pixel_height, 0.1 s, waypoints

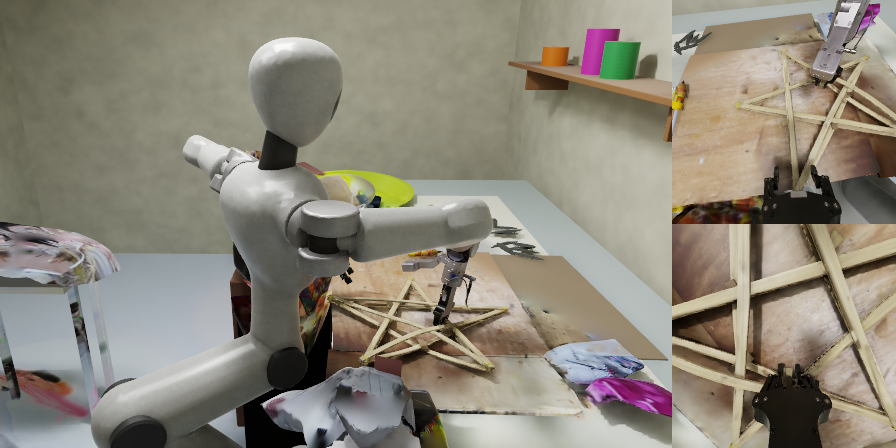R 290 791 1312, -16 99 2, 58 7 81, 24. L 37 708 1464, 53 85 -5, -9 -1 -100, 59. Camera 818, 0 35 94, 100 0 0

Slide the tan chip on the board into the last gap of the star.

R439325026500499500498 L348274110500500500501
